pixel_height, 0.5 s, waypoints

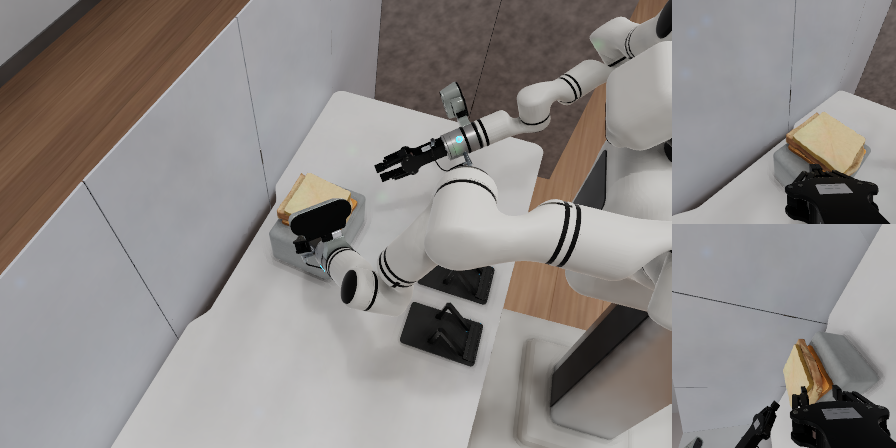R 98 841 738, -91 36 -19, 31 92 25, 41. L -55 850 589, -31 62 72, 92 -1 40, 2. Camera 1021, 0 81 58, 100 0 0

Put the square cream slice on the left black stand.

R374176150476508517501 L309232171500500500499
